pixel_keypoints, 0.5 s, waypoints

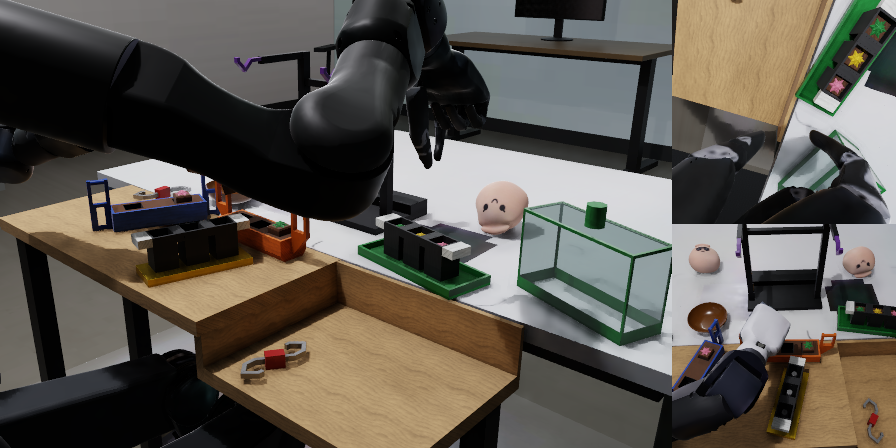R 117 -82 856, 1 94 34, 42 -31 85, 35, tips -3 93 169, -5 146 186, -15 93 120, -33 96 122, -55 97 119. L -171 -81 1088, 15 67 73, 96 -26 5, 26, tips -1 110 159, 0 160 167, 8 104 106, 27 105 107, 46 109 110. Camera 418, -1 -94 -34

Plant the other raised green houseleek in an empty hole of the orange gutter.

R597254500586410497601393503t500501500i500500500 L397345520414432520394443510t500499500i500500500
